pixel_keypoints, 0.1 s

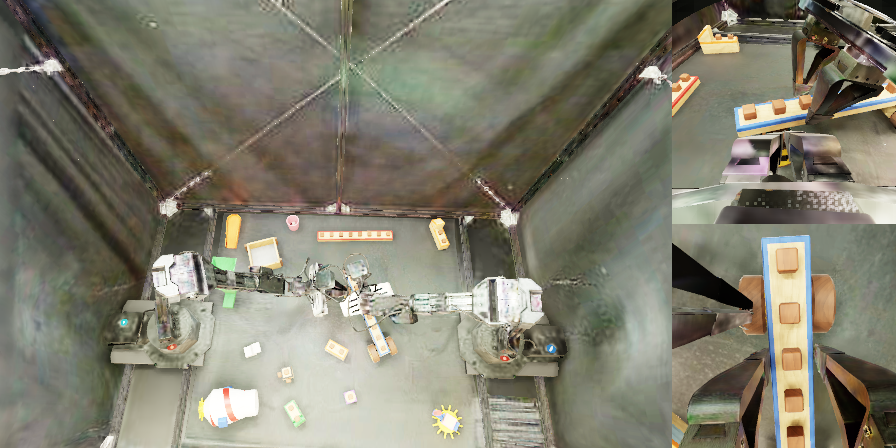R 75 224 1204, -11 9 99, 93 -35 13, 31. L 27 205 1215, 87 13 48, 10 89 -44, 0. Camera 1244, 2 -44 -90

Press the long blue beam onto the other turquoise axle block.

R532612494522609496528606492 L474597501509605502508595502
